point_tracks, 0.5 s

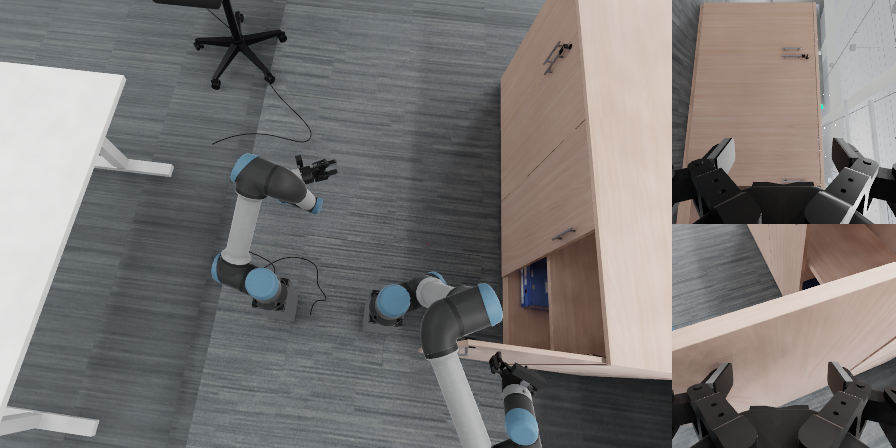R 564 442 1287, 31 -30 90, 88 45 -15, 85. L -1 -246 1723, 95 -29 10, 0 -33 -94, 85. Camera 2183, 0 -33 -94
0: (515.4, 386.4, 1.178)
1: (496.5, 353.6, 1.295)
2: (527.4, 369.9, 1.279)
10: (308.9, 174.5, 1.711)
11: (335.6, 160.9, 1.673)
12: (335.7, 172.3, 1.772)

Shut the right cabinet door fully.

0: (513.6, 319.9, 1.269)
1: (507.5, 294.7, 1.382)
2: (530.9, 318.4, 1.356)
